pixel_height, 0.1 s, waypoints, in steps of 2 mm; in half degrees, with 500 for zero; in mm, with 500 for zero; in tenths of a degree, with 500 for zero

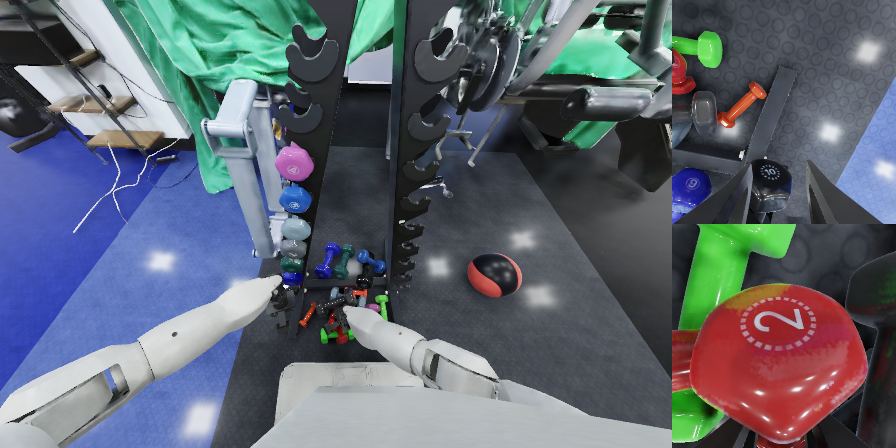R 37 1097 211, -11 98 17, -49 -20 85, 29. L -198 876 195, -2 99 -13, -96 -6 -29, 39. Base. Camera 1161, 0 82 57, 100 0 0

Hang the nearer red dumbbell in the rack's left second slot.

R340321053502499503471 L284311143500499499501 B500500500
